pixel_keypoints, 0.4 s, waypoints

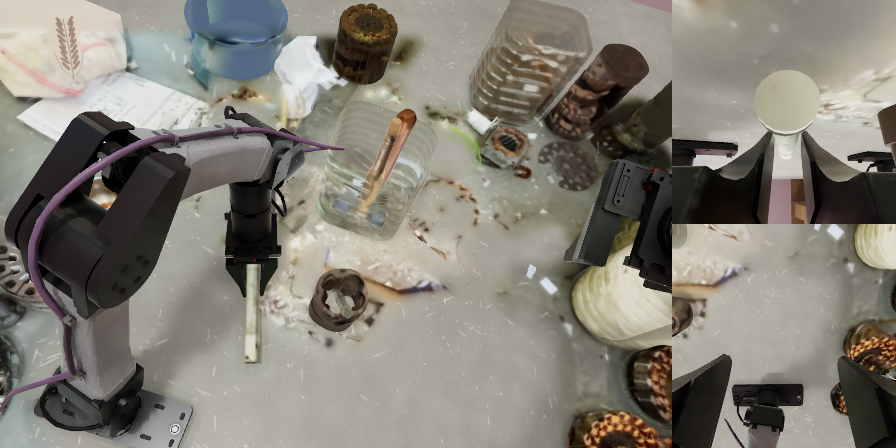R 302 43 479, 1 2 100, 95 32 -2, 86. L -131 97 695, -10 72 68, 99 0 15, 22. Camera 709, 15 -46 -87

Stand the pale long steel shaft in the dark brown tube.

R861575500728534500825583500 L396512306429573362415570376
